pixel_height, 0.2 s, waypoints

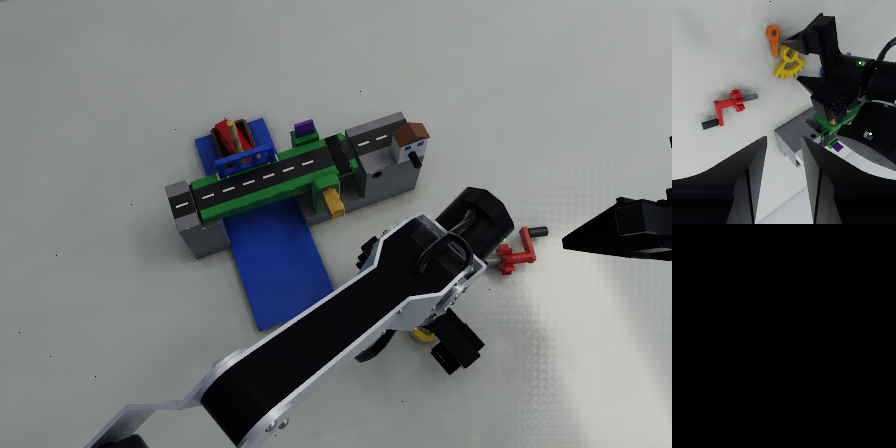R 235 456 192, -59 79 16, -81 -56 -18, 31. L 99 618 171, 14 98 12, -62 -1 79, 87. Camera 636, 0 91 42, 100 0 0

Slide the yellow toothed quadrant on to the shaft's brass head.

R584243180500500500499 L417312016500501500441
